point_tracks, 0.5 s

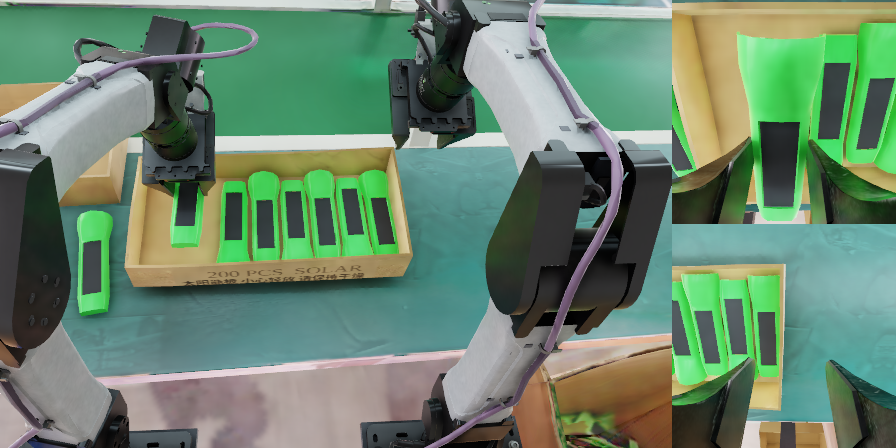R 119 -122 743, -13 13 98, 99 -2 13, 57. L -211 -54 742, -8 20 98, 100 -2 9, 40. Camera 718, 9 -56 -82
0: (447.6, 109.9, 0.624)
1: (392.9, 138.7, 0.737)
2: (445.3, 138.7, 0.748)
10: (168.6, 158.7, 0.624)
11: (209.8, 185.6, 0.744)
12: (166.9, 186.3, 0.739)

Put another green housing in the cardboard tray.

0: (447.7, 109.8, 0.624)
1: (392.6, 138.7, 0.737)
2: (445.7, 138.7, 0.748)
10: (167.6, 160.9, 0.626)
11: (201.9, 186.5, 0.746)
12: (167.7, 187.5, 0.741)
